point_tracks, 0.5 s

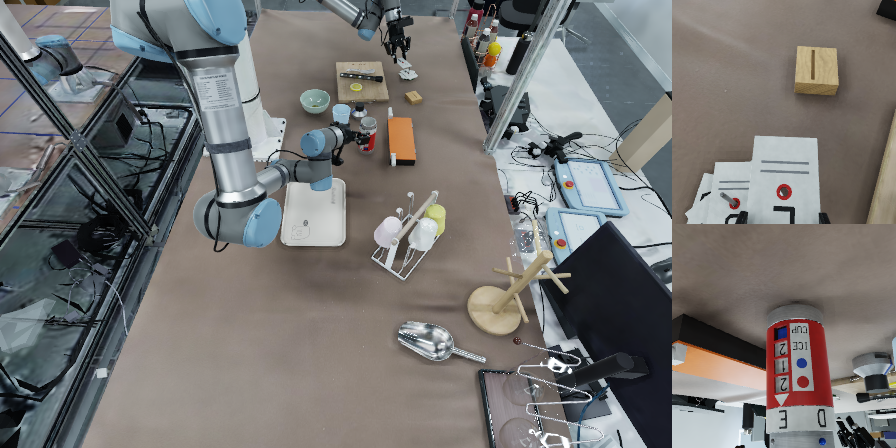R 87 -354 1305, 53 -35 77, -81 -49 34, 87. L 315 -806 1697, 23 88 42, -90 36 -26, 50. Camera 1000, 0 -58 -81
0: (342.5, 135.1, 1.212)
1: (370.8, 136.2, 1.287)
2: (347.3, 124.9, 1.323)
10: (396.3, 33.2, 1.647)
11: (394.0, 61.9, 1.688)
12: (406.0, 58.6, 1.706)

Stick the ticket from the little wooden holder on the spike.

0: (342.5, 135.1, 1.212)
1: (370.9, 136.2, 1.287)
2: (347.3, 124.9, 1.323)
10: (404.9, 32.8, 1.666)
11: (405.5, 60.3, 1.713)
12: (410.7, 59.0, 1.720)
